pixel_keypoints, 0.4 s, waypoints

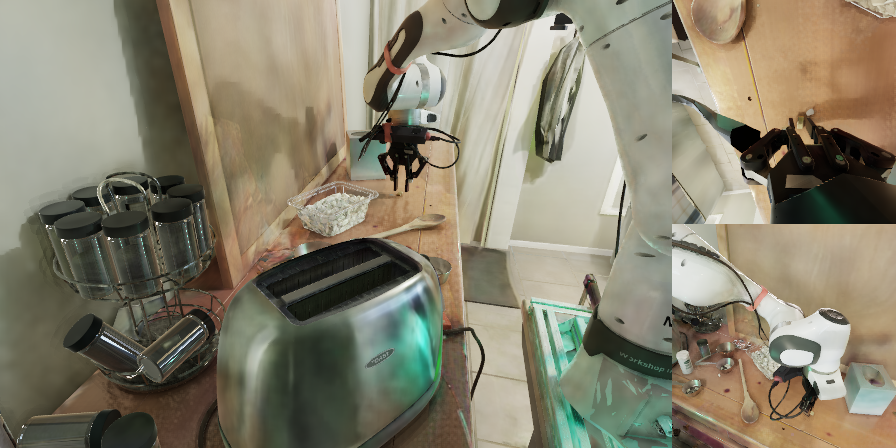R 181 -103 1088, 2 91 41, -92 -15 37, 27. Camera 405, -2 -90 -43

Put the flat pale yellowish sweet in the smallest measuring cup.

R566388512573452513555449515
